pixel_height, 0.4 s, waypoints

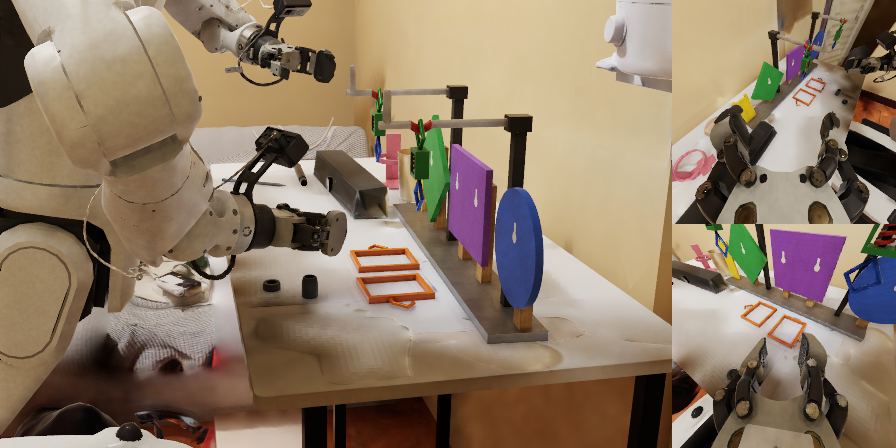R -8 326 1046, 75 21 63, 64 0 -77, 45. L -45 172 1517, 68 23 -69, -71 -2 -70, 99. Camera 445, 0 29 96, 100 0 0

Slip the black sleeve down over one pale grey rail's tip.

R300260061467478533501 L311072273500500500501
